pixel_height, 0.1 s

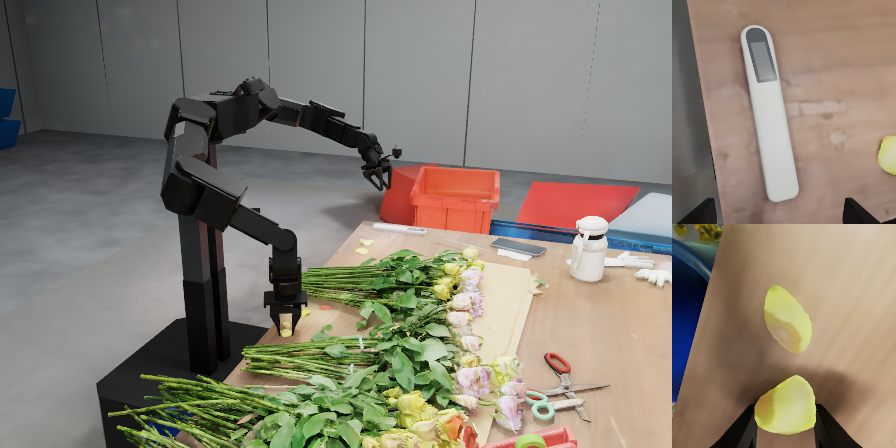R -120 776 1379, -1 100 -1, 100 1 8, 27. L 165 641 2129, 36 85 -38, -49 -17 -85, 59. Camera 788, 0 34 94, 100 0 0

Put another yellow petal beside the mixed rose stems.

R287319041501499499495 L384187147500500500501
